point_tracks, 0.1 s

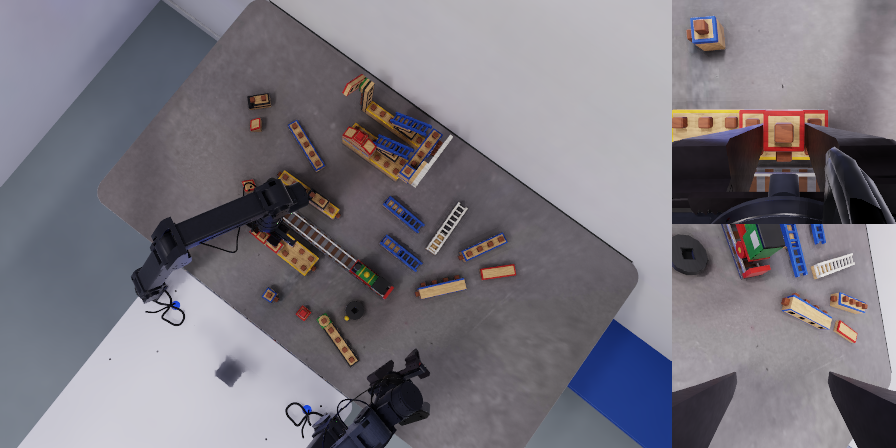R 163 324 1311, 34 -45 82, 69 -48 -55, 76. L -189 30 1428, -20 39 90, -79 -61 9, 31. Camera 1526, -1 -13 -99
0: (390.7, 393.3, 1.212)
1: (388.9, 364.8, 1.337)
2: (418.9, 351.3, 1.285)
10: (268.2, 217.0, 1.321)
11: (256.8, 229.5, 1.431)
12: (271.9, 241.4, 1.426)

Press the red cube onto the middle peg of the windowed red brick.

0: (390.7, 393.4, 1.212)
1: (388.8, 364.8, 1.337)
2: (419.0, 351.3, 1.285)
10: (268.7, 217.2, 1.323)
11: (261.6, 233.3, 1.432)
12: (267.5, 237.9, 1.430)
